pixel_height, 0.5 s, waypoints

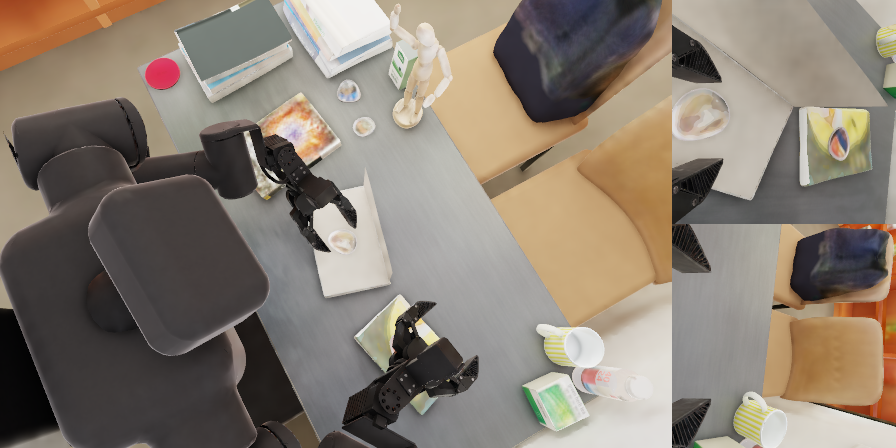R 220 851 12, 65 58 48, 60 -1 -80, 108. L 10 989 207, 49 69 -53, -73 -1 -68, 73. Camera 1057, 0 97 23, 100 0 0

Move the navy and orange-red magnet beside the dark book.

L341224107511494488502
